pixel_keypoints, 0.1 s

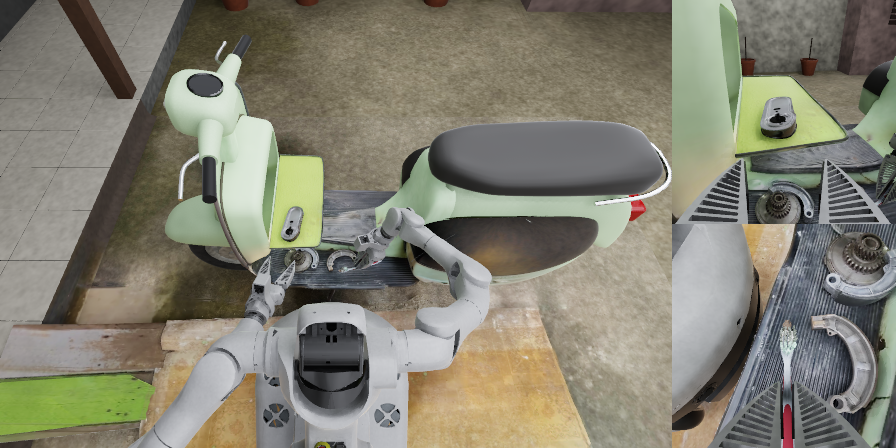R 88 172 1492, -40 59 71, -30 -81 50, 9. L -186 133 1238, 20 -58 79, 98 17 -12, 75. Camera 1423, 1 -54 -84

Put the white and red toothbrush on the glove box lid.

R536532485522556490520550486 L434596500460562500432554501
